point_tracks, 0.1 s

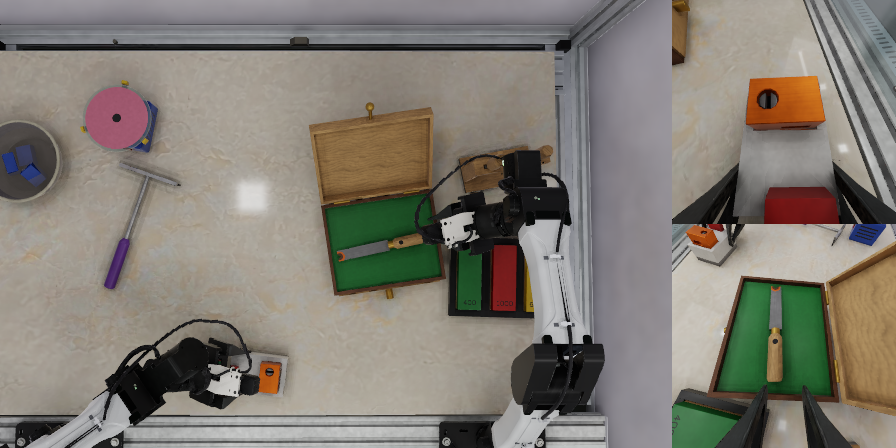R 179 9 1127, -71 13 69, -20 -98 -3, 35. L -177 278 1193, 69 12 71, -13 99 -4, 72. Camera 1230, 1 -5 -100
0: (496.3, 220.0, 1.044)
1: (439.8, 243.8, 1.128)
2: (433.7, 213.7, 1.127)
10: (187.2, 374.4, 1.107)
11: (238.7, 395.8, 1.191)
12: (245.2, 346.8, 1.195)

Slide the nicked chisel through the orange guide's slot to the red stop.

0: (493.7, 222.6, 1.046)
1: (436.1, 250.7, 1.121)
2: (429.3, 220.6, 1.124)
10: (183.1, 376.4, 1.121)
11: (232.0, 387.3, 1.211)
12: (235.3, 360.0, 1.216)
